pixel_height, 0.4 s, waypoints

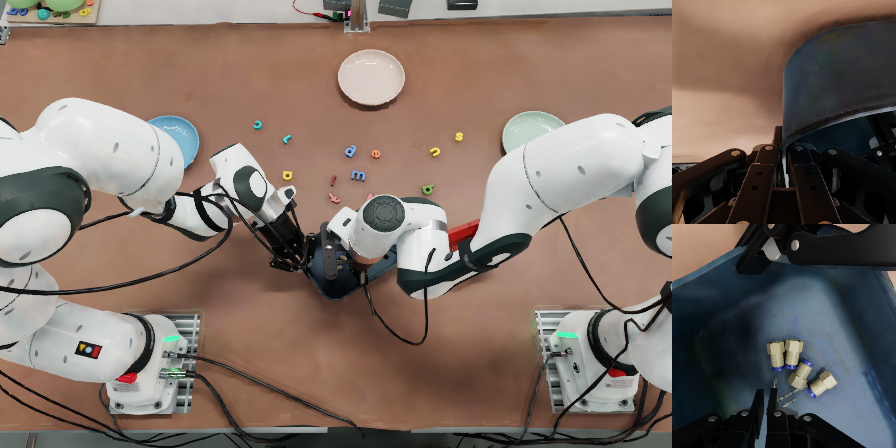R 26 998 233, -14 99 -3, -11 1 99, 8. L -86 975 213, 46 66 -59, 85 -14 50, 5. Camera 1034, -2 94 33, 100 2 0

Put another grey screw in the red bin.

R349266024502500500501 L308273058500500500495
